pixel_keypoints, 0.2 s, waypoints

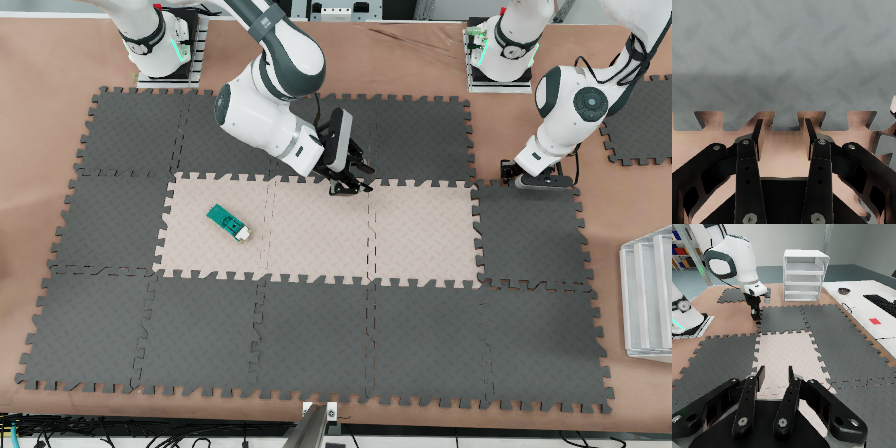R 70 -98 893, 76 31 57, -14 94 -32, 42. L 493 -123 1116, -1 32 95, -100 -4 0, 42. Camera 1041, -1 -32 -95

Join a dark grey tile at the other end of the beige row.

R490401500533413501530455499 L697404500672433500680435500
